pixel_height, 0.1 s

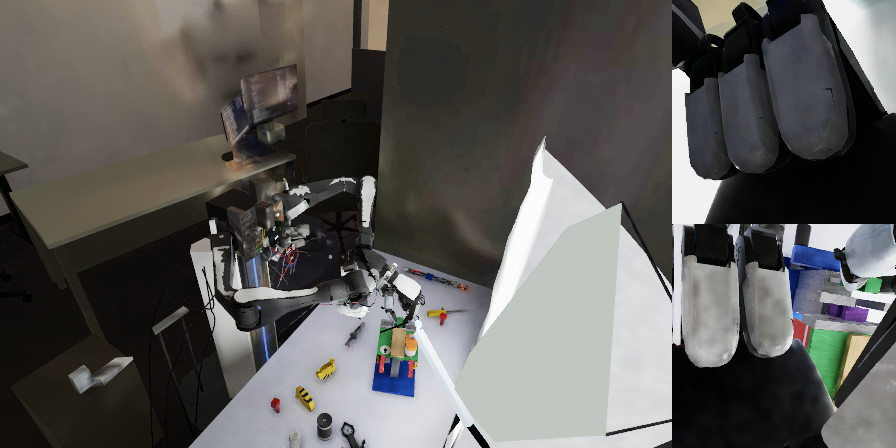R 100 837 980, 66 16 73, 32 -94 -8, 89, tips 29 131 76, 31 16 84, 22 77 10, 38 76 -3, 52 74 -17. L 211 953 929, -17 62 -77, 98 1 -20, 18, tips 33 -90 73, 34 -45 75, 21 -71 12, 36 -70 -1, 51 -70 -13. Camera 1092, 0 53 85, 100 0 0

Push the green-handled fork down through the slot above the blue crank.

R367284255500500500505t500499500i500501500 L400321137502500501482
